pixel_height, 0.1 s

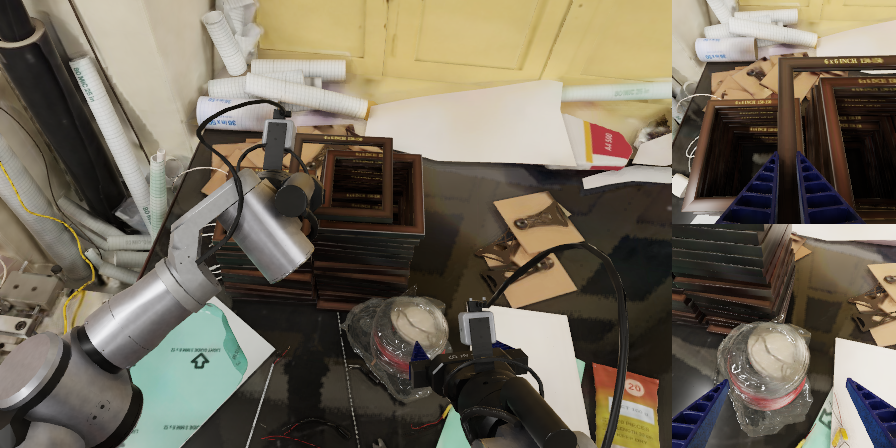R 183 761 318, -12 59 80, 99 3 13, 103. L -72 646 545, 6 61 79, 100 0 -7, 17. Camera 957, 0 81 58, 100 0 0

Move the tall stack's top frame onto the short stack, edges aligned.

L272182309500500499486
